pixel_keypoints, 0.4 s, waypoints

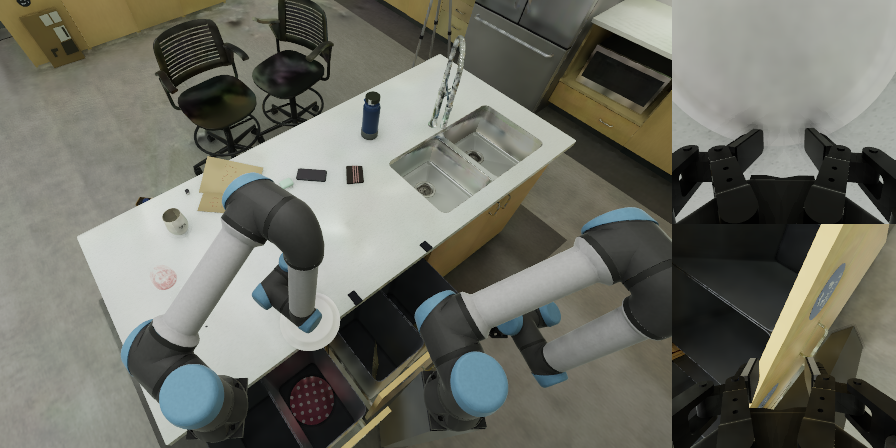R 499 375 1306, -46 40 80, 80 57 17, 40. L -141 271 1391, 0 54 84, -94 29 -18, 40. Camera 1338, 0 -55 -84

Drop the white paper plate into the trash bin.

R675660503639654502652671506 L461595492457618492472610492
